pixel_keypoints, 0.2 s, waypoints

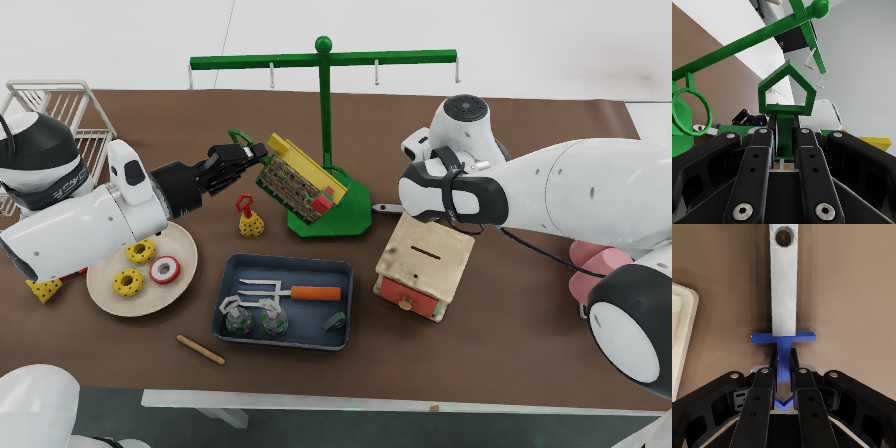R 206 -34 1003, 0 44 90, 8 -89 44, 13. L -123 -110 693, 77 -45 46, 35 -31 -89, 13. Camera 856, 0 -52 -85

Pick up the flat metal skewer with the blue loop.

R606414453595466460595455455 L352442500423392509421400493
